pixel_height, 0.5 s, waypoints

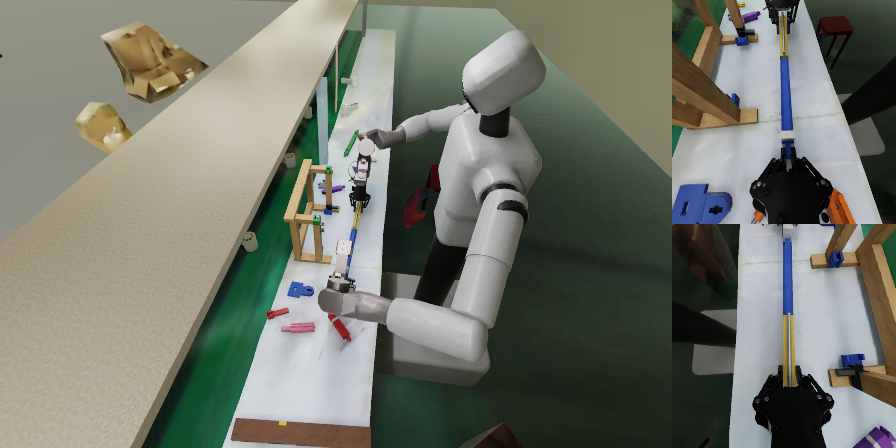R 96 869 947, -9 87 -49, -98 1 20, 22. L 29 891 615, 14 71 69, 98 0 -19, 8. Camera 906, 0 71 70, 100 0 0

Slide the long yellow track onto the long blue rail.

R358214036499500500497 L344279015500500500492
